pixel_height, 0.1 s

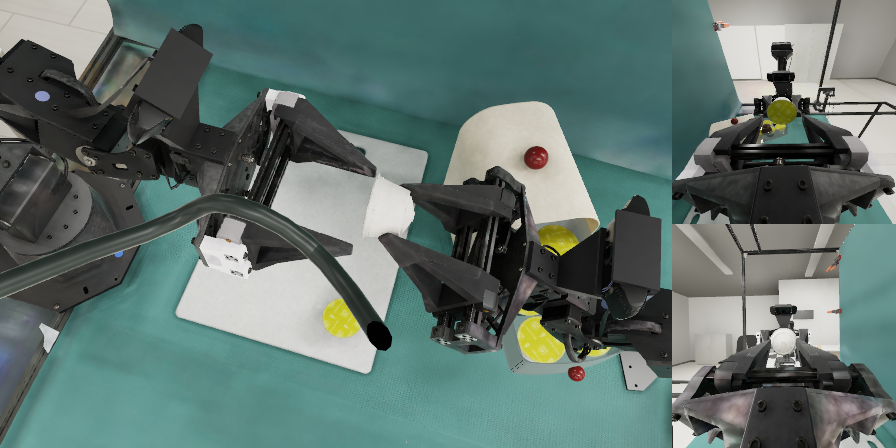R 53 383 201, -83 -50 24, 28 0 96, 41. L 12 384 212, 96 3 -28, -28 1 -96, 66. Camera 737, 0 89 45, 100 0 0

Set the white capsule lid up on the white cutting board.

R404217353500500500490 L360205354499499500500
